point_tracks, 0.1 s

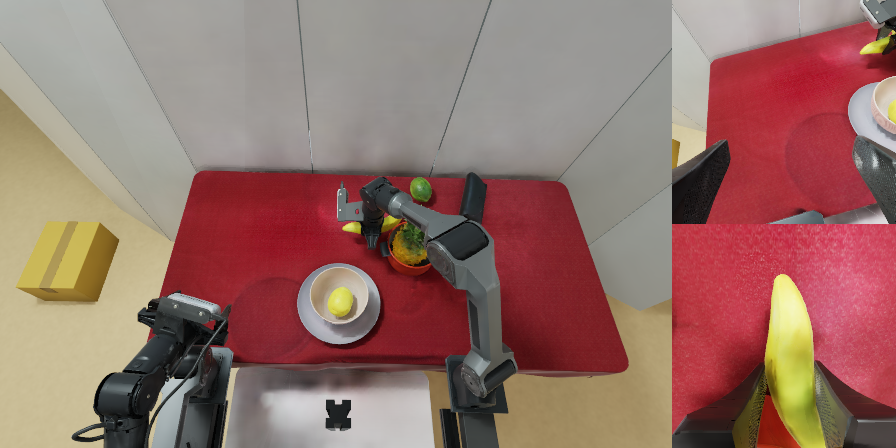R 92 11 1033, -1 35 93, 2 -93 36, 36. L -267 159 725, 14 -40 91, 97 26 -4, 100. Camera 962, 0 -50 -87
0: (372.8, 211.6, 0.921)
1: (368.5, 237.2, 1.023)
2: (368.3, 218.8, 1.043)
10: (168.4, 345.8, 0.616)
11: (230.8, 311.5, 0.723)
12: (173.7, 295.6, 0.727)

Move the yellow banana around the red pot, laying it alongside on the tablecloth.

0: (371.3, 217.4, 0.943)
1: (367.4, 235.8, 1.052)
2: (367.4, 229.3, 1.059)
10: (168.4, 345.7, 0.616)
11: (230.9, 311.5, 0.723)
12: (173.8, 295.6, 0.727)
